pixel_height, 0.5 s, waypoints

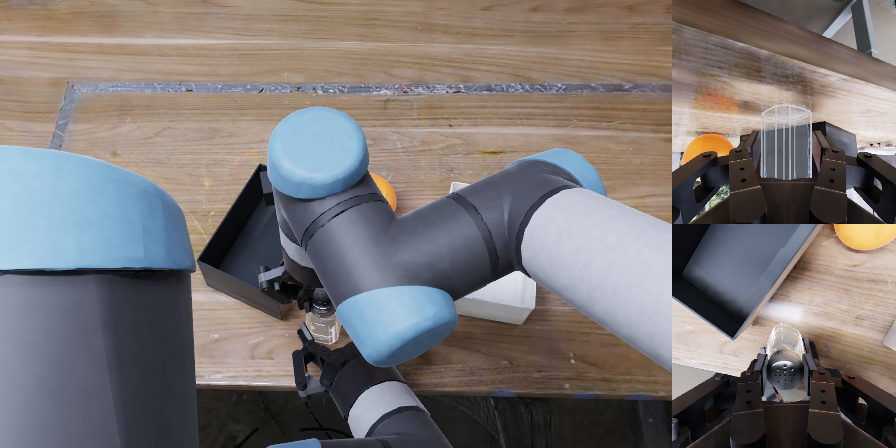R -15 689 282, 0 100 0, 98 0 21, 31. L -10 760 270, -36 53 77, -90 0 -43, 45. Camera 796, 0 88 48, 100 0 0

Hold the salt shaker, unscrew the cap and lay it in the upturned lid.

R324295113500383499490 L328327036500501500485
